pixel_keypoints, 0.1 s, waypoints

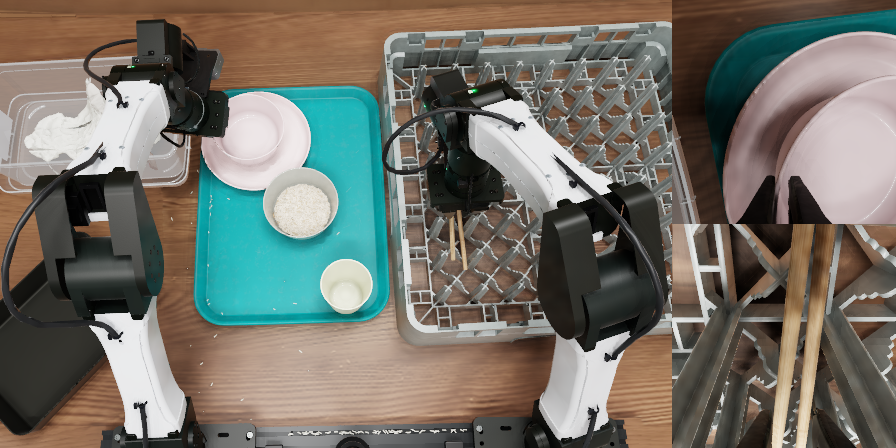R 188 -22 897, 7 46 88, 100 -6 -5, 20. L -199 -169 956, 19 -1 98, 98 11 -19, 6. Camera 914, -1 -33 -95

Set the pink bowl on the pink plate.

R636385428608454438633453440 L358350472388362479376368476
